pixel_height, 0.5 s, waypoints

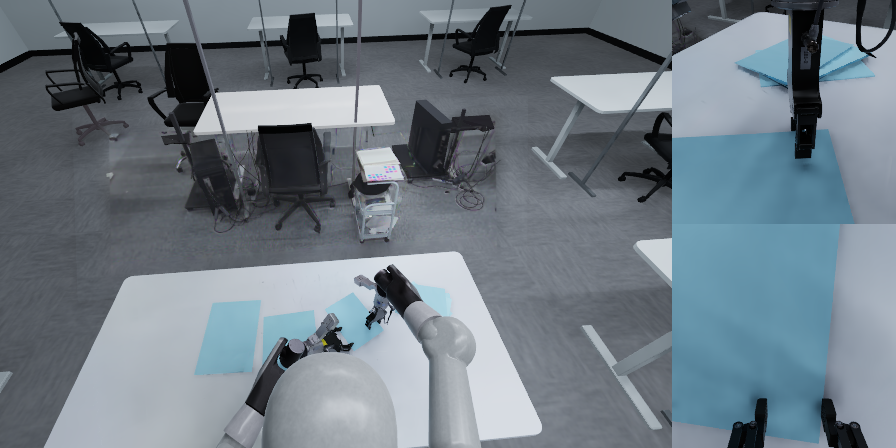R 133 1158 582, -12 99 -8, 82 14 55, 44. L 12 1166 527, 70 54 47, 55 0 -83, 69. Camera 1183, -1 71 70, 100 2 0

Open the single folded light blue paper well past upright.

R376323019500500499501 L343337025500500500500
